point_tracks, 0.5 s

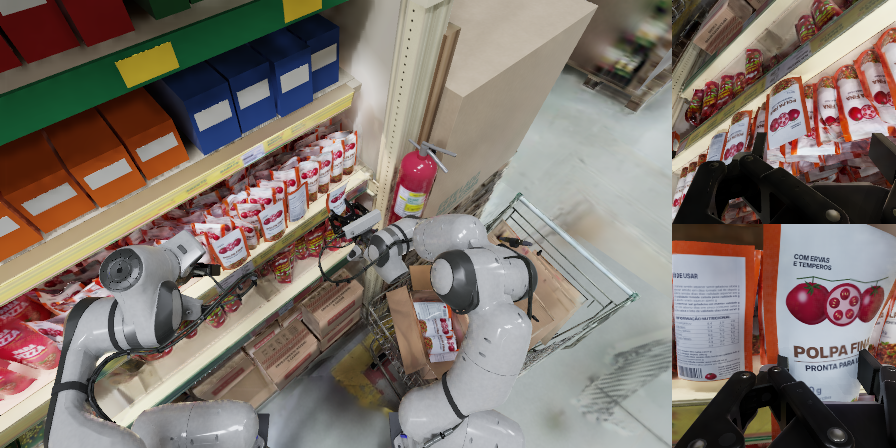R 4 -68 1313, -55 -68 49, 84 -47 28, 59. L -350 113 939, -2 11 99, -100 -3 -2, 89. Camera 1133, 1 -57 -82
0: (356.9, 228.1, 1.254)
1: (327.6, 209.8, 1.302)
2: (346.5, 199.4, 1.324)
10: (176.5, 269.7, 0.820)
11: (173.6, 268.6, 0.938)
12: (217.4, 270.0, 0.940)

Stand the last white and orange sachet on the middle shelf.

0: (344.3, 212.6, 1.280)
1: (321.9, 191.3, 1.333)
2: (331.6, 187.0, 1.345)
10: (176.5, 269.7, 0.820)
11: (173.5, 268.6, 0.938)
12: (217.5, 270.0, 0.940)
